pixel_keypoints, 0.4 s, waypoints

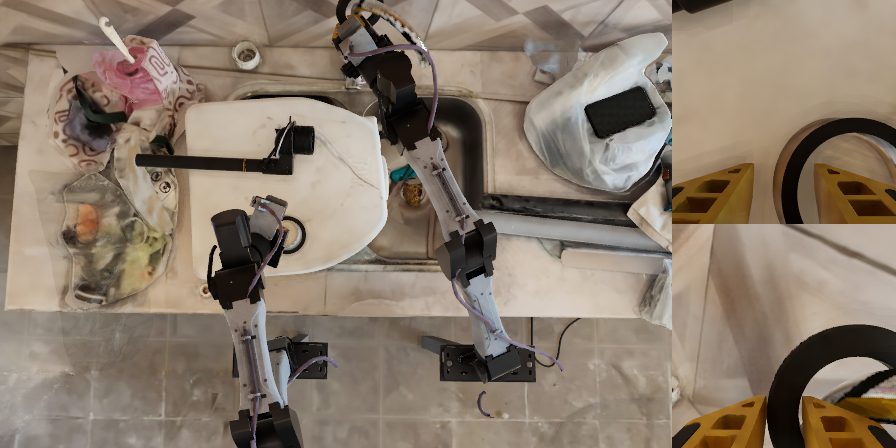R 19 -376 1117, -50 -83 24, 78 -56 -29, 18. L -134 5 1201, 21 -42 89, 93 36 -5, 31. Camera 1343, 0 -14 -99

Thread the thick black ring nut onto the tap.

R548272503506210502514197504 L415544500445509500424498500
